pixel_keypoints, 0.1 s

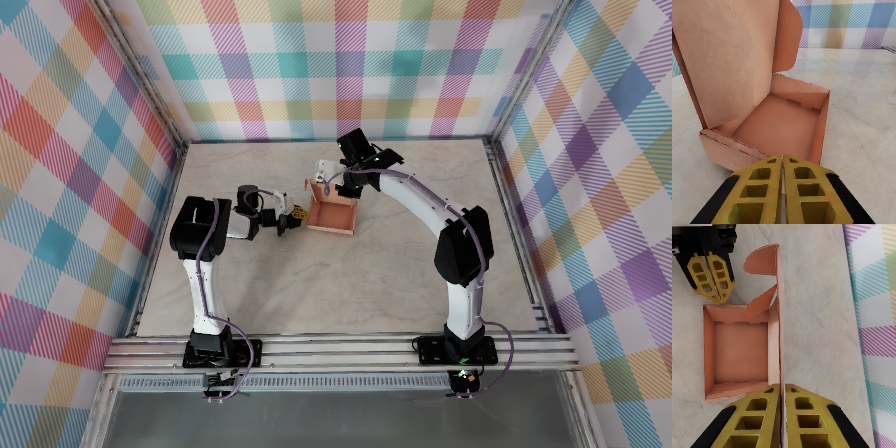R 13 -114 963, -35 4 94, 14 -99 9, 1. L -96 -25 1067, 96 -6 27, 19 85 -49, 0. Camera 963, -1 -50 -86

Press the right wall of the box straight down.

R521430518504450515505443516 L430491502470492504469484504
